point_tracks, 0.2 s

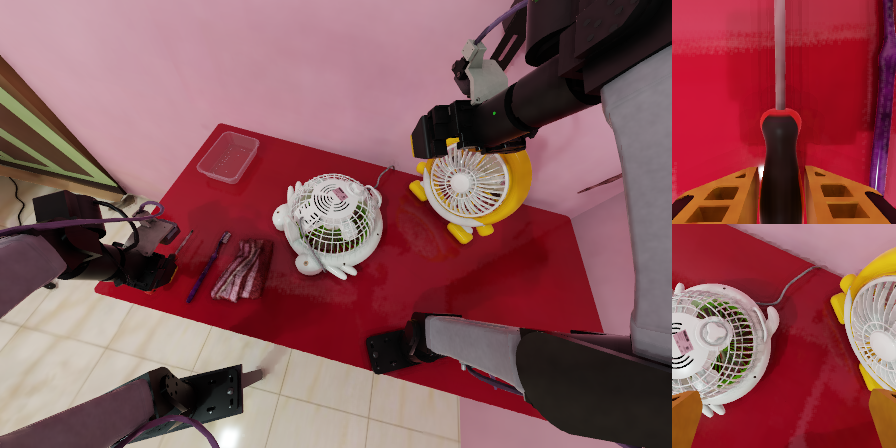R 185 -129 393, -20 1 98, 97 -13 20, 93. L -373 97 510, -3 26 97, 96 29 -5, 21. Camera 568, 10 -49 -87
0: (515.9, 111.2, 0.275)
1: (416.8, 148.0, 0.382)
2: (476.9, 143.9, 0.404)
10: (113.4, 264.0, 0.394)
11: (171.3, 272.0, 0.509)
12: (153.7, 266.4, 0.511)

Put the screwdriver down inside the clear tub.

10: (118.0, 228.2, 0.392)
11: (171.0, 241.6, 0.508)
12: (162.3, 239.0, 0.509)
